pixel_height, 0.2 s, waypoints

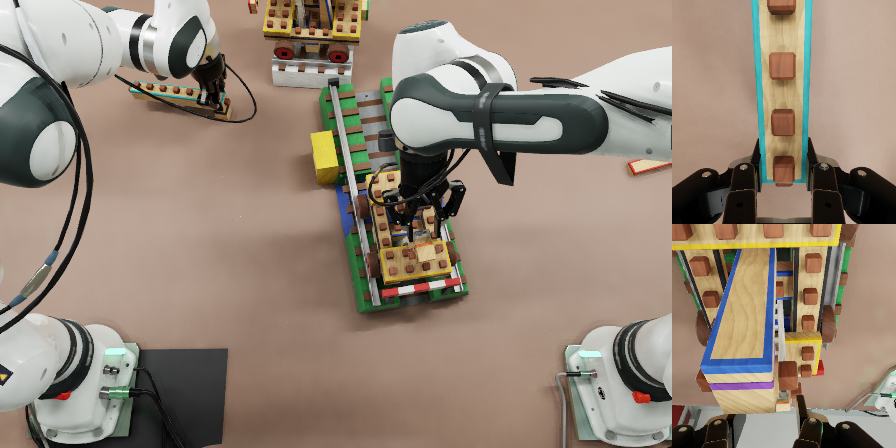R 148 825 293, 10 82 -56, 99 -2 14, 46. L -280 977 675, 0 100 -1, 18 1 98, 32. Camera 1035, -1 94 35, 100 1 0

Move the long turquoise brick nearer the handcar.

R424232214500500500500 L220101059500500500468
